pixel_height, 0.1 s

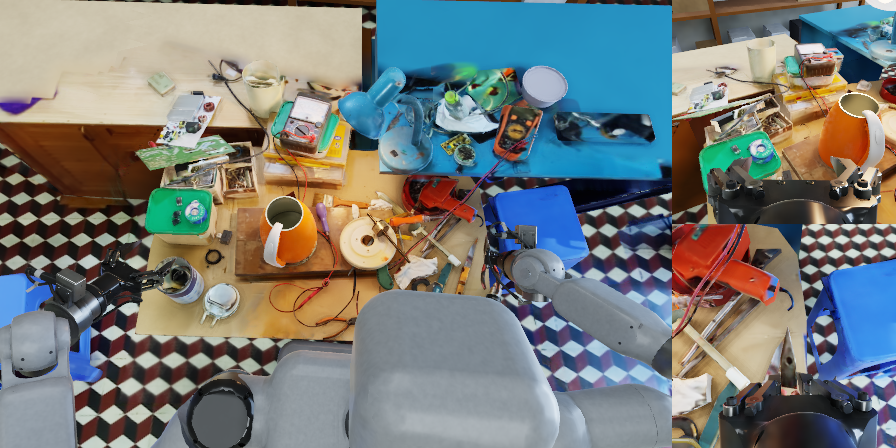R 429 1155 374, 0 92 40, 100 1 -3, 18. L -371 933 310, 36 60 72, 90 0 -44, 88. Camera 1258, 1 93 37, 100 -2 0

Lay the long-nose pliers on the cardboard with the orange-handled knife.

R486259062500523500482
